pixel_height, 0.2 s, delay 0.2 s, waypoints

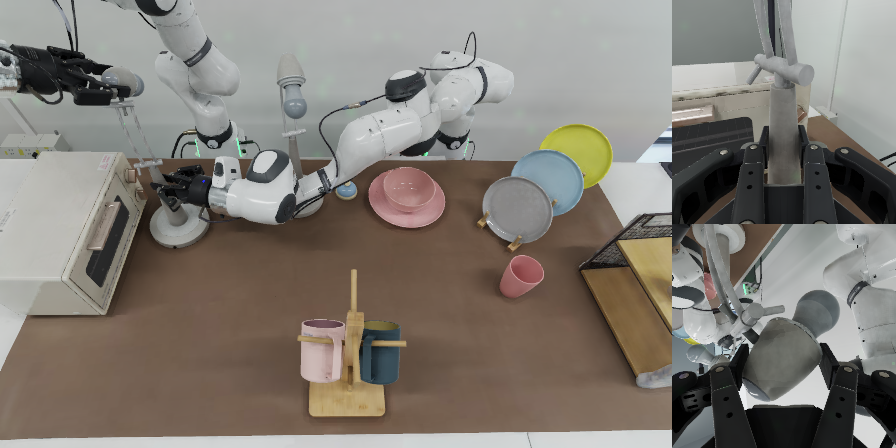R -414 452 665, 61 52 60, -63 -15 76, 67. L -409 702 627, -93 14 33, 33 0 94, 28. Camera 887, 2 81 59, 100 -3 0

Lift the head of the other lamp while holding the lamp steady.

R117078443500501505460 L161180182499502500472
